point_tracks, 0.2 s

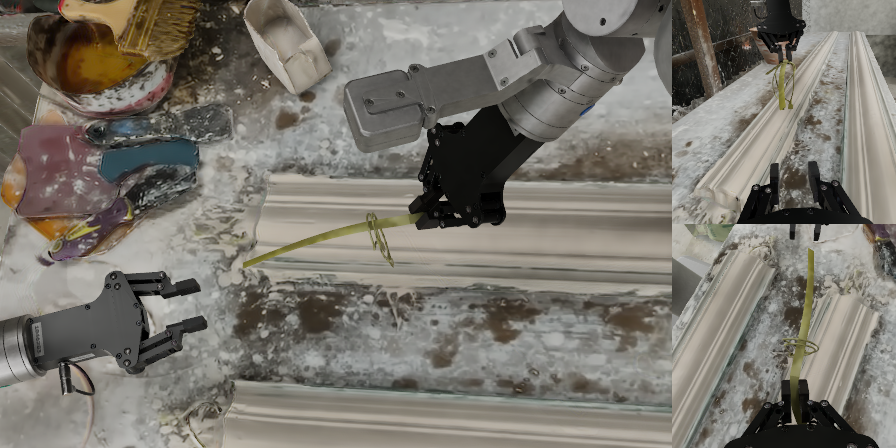R 74 -11 743, -43 51 74, -34 -86 39, 7. L -133 73 819, 97 -25 0, 23 90 -37, 28. Camera 866, -20 -33 -92
0: (515.6, 121.6, 0.654)
1: (435.6, 224.9, 0.738)
2: (422.5, 195.8, 0.749)
10: (53.1, 341.2, 0.819)
11: (189.7, 332.6, 0.810)
12: (180.4, 282.3, 0.828)

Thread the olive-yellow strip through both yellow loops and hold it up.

0: (515.4, 121.4, 0.654)
1: (434.5, 222.5, 0.739)
2: (423.5, 198.2, 0.748)
10: (40.3, 343.7, 0.815)
11: (177.2, 334.8, 0.807)
12: (168.1, 284.1, 0.824)
